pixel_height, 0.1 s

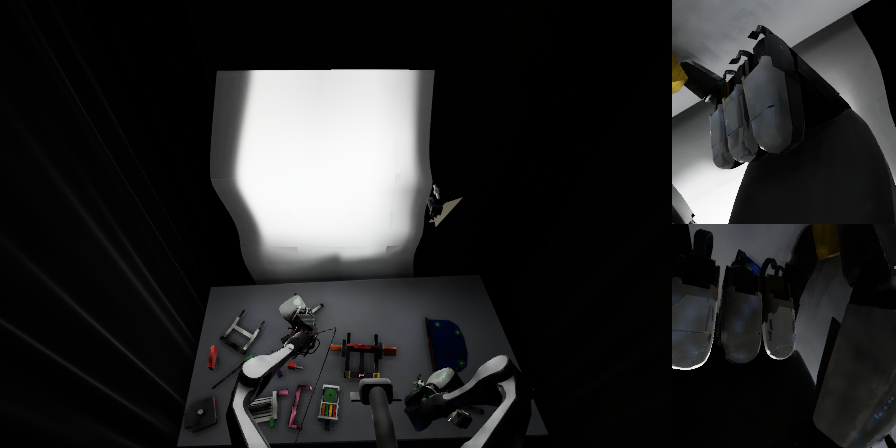R 383 1181 329, 43 88 -21, -42 -1 -91, 16, tips 32 96 73, 33 53 78, 25 75 10, 40 75 -2, 55 74 -18. L -134 1182 655, 60 61 52, -65 -1 76, 16, tips 35 -94 68, 35 -51 69, 16 -73 11, 31 -72 -4, 44 -72 -18. Camera 1193, -1 71 71, 100 2 0

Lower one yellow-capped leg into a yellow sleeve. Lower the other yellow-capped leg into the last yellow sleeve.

R459400033507495507484t500501500i500499500 L307312041504502491484t500500500i500500500
